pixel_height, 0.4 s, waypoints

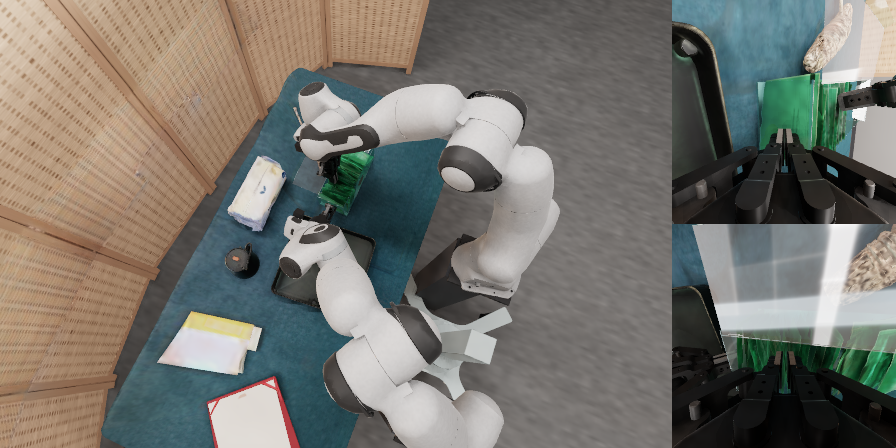R -11 1168 516, 16 92 -35, 45 24 86, 5. L -16 1205 415, 32 64 70, 26 -77 59, 1. Camera 1272, 0 96 29, 100 0 0

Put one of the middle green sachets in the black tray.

R334174125500499500495 L332210067500500500499
